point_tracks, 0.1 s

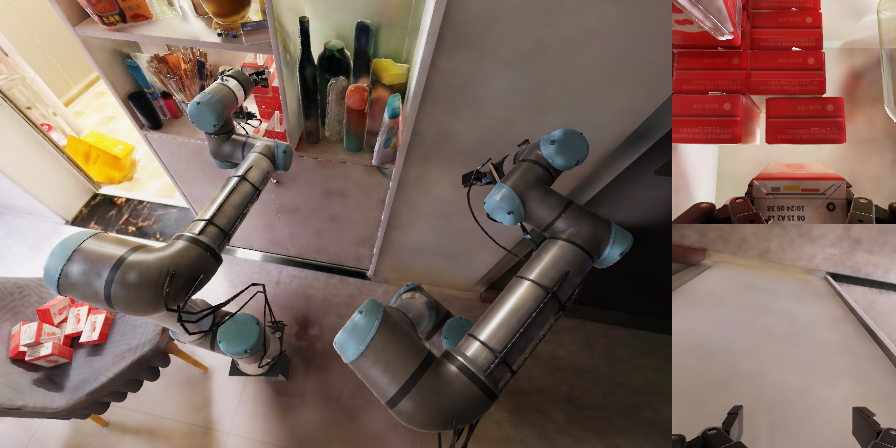R 415 -113 833, -1 7 100, -100 -4 0, 87. L -238 -461 865, 18 -70 69, -98 -15 10, 61. Camera 1056, 1 -56 -83
0: (505.2, 174.5, 0.713)
1: (499.4, 185.4, 0.833)
2: (462.0, 184.0, 0.833)
10: (239.5, 84.2, 0.782)
11: (243.0, 68.0, 0.869)
12: (269.0, 70.6, 0.861)

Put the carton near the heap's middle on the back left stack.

10: (244.0, 84.3, 0.808)
11: (253.0, 69.1, 0.893)
12: (266.0, 70.4, 0.888)
